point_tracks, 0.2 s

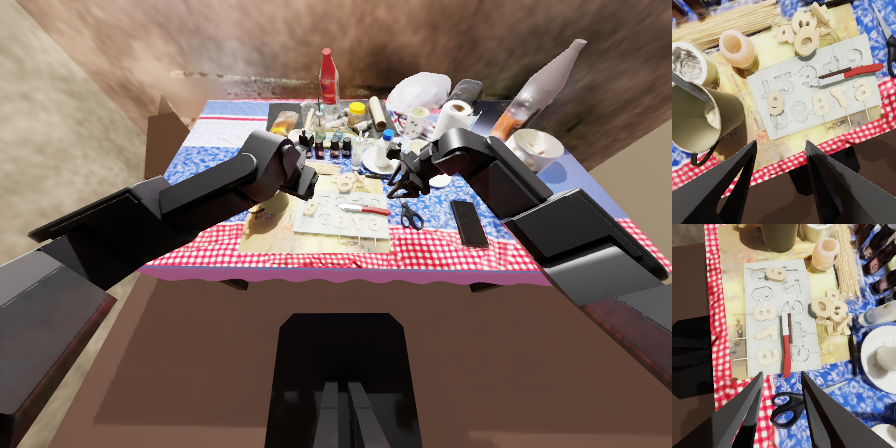R 152 -95 515, -54 34 77, 17 -85 49, 42. L -90 -85 488, 13 24 96, 91 36 -21, 54. Base. Camera 546, 0 -50 -87
0: (432.4, 163.7, 0.423)
1: (391.3, 198.3, 0.500)
2: (391.8, 181.0, 0.531)
10: (283.1, 167.0, 0.373)
11: (314.2, 196.0, 0.480)
12: (289.3, 186.8, 0.496)
base: (0.000, 0.000, 0.000)

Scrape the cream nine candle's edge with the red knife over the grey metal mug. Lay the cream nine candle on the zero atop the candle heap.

10: (283.3, 166.9, 0.373)
11: (314.3, 196.1, 0.481)
12: (289.4, 186.8, 0.496)
base: (0.010, 0.001, 0.000)
